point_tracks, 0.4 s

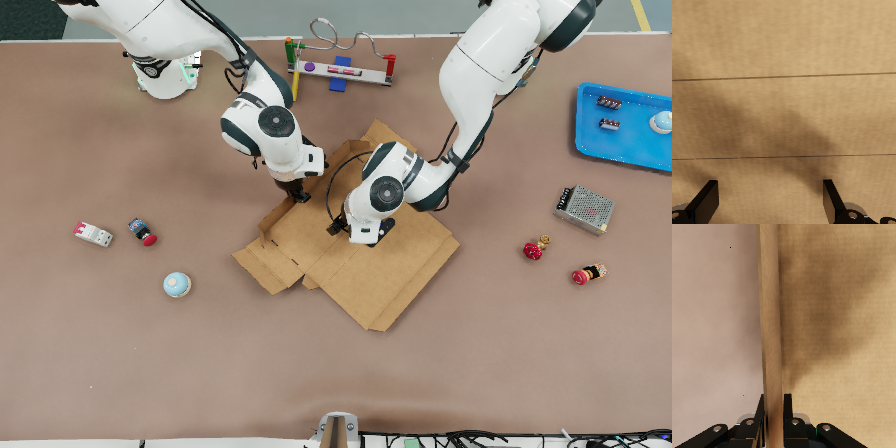R -116 -76 1095, 1 35 94, 72 65 -25, 15. L 21 -19 1116, -23 12 97, -70 67 -25, 85. Camera 1044, -1 -35 -94
0: (288.4, 176.6, 0.982)
1: (289.3, 192.5, 1.099)
2: (298.2, 200.5, 1.091)
10: (355.2, 210.5, 1.000)
11: (330.3, 229.8, 1.103)
12: (356.4, 204.6, 1.129)

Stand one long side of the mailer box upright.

0: (288.9, 176.9, 0.982)
1: (291.7, 194.6, 1.097)
2: (296.9, 199.2, 1.092)
10: (354.6, 211.5, 1.011)
11: (329.9, 230.1, 1.114)
12: (355.7, 205.1, 1.140)
